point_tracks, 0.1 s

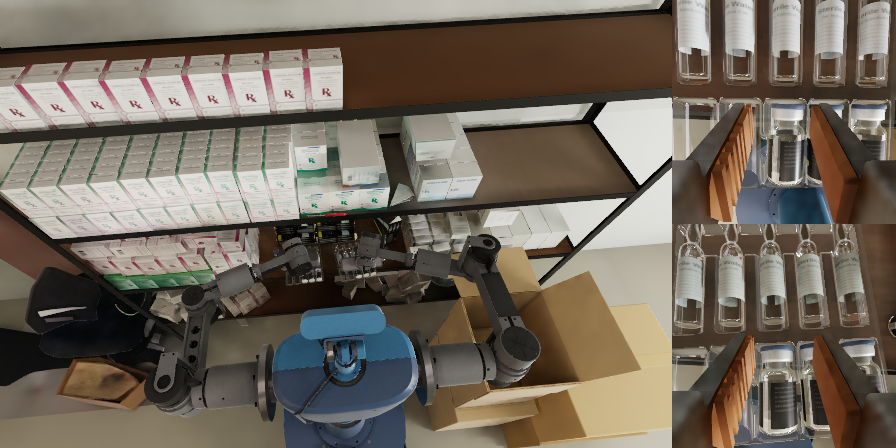R 84 143 1349, -2 10 100, 99 -14 4, 25. L -128 158 1341, 1 33 94, 99 -13 4, 24. Camera 1278, -1 -56 -83
0: (361.0, 262.3, 1.229)
1: (352.2, 262.8, 1.348)
2: (364.0, 261.1, 1.349)
10: (298.4, 258.4, 1.228)
11: (307.7, 265.2, 1.342)
12: (296.0, 266.9, 1.341)

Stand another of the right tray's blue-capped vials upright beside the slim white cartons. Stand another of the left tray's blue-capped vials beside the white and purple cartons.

0: (360.7, 261.9, 1.232)
1: (352.2, 263.0, 1.351)
2: (363.5, 261.4, 1.352)
10: (298.7, 258.2, 1.231)
11: (307.8, 265.5, 1.345)
12: (296.5, 267.1, 1.343)
